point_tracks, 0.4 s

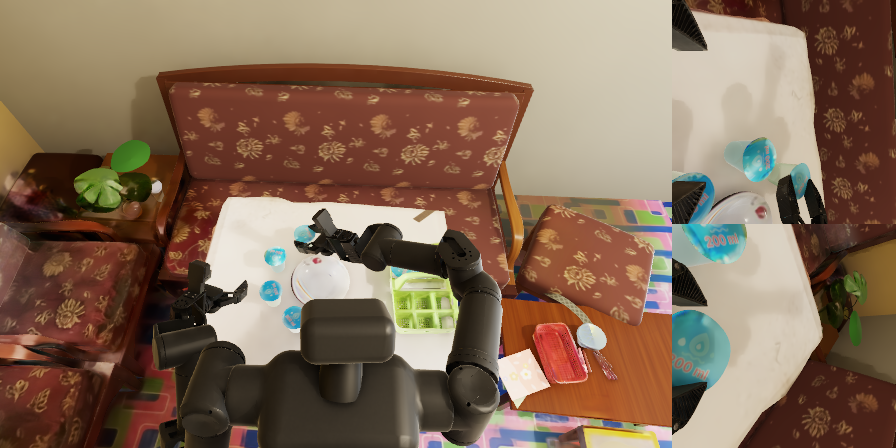R -105 36 1360, -65 -10 75, 61 -66 44, 69. L -307 152 1193, 26 -32 91, 95 24 -19, 108. Camera 1232, 0 -55 -84
0: (327.6, 239.6, 1.270)
1: (296.0, 244.0, 1.340)
2: (313.1, 226.0, 1.379)
10: (208.8, 295.7, 1.084)
11: (251.1, 281.7, 1.181)
12: (211.5, 270.0, 1.205)

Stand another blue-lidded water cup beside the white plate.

0: (332.1, 234.8, 1.220)
1: (300.6, 239.0, 1.298)
2: (320.2, 221.7, 1.335)
